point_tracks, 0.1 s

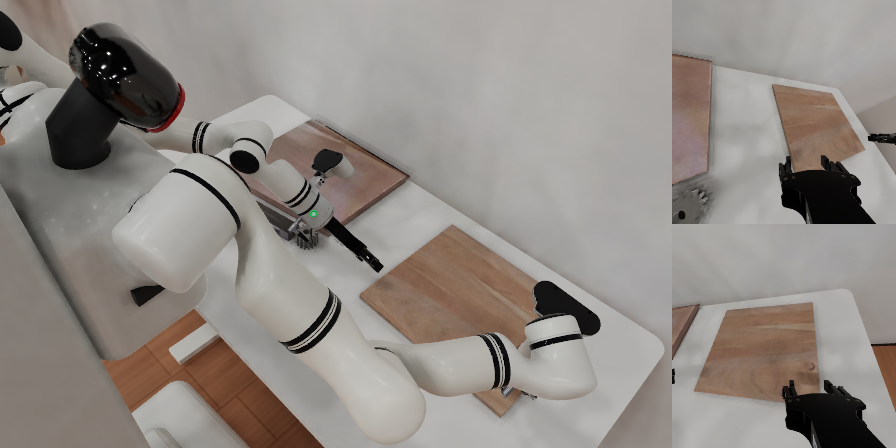R 292 251 908, 13 35 93, 71 62 -33, 59. L 62 69 1074, 63 60 49, 42 26 -87, 59. Camera 894, 1 -70 -71
0: (525.0, 367.6, 0.797)
1: (492.3, 358.3, 0.921)
2: (531.4, 392.3, 0.895)
10: (328.5, 222.6, 1.015)
11: (377.3, 266.0, 1.040)
12: (358.2, 253.0, 1.109)

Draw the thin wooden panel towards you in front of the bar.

0: (527.2, 368.2, 0.796)
1: (493.4, 359.8, 0.920)
2: (532.8, 393.8, 0.894)
10: (330.5, 225.8, 1.011)
11: (378.5, 270.4, 1.035)
12: (359.2, 257.2, 1.104)
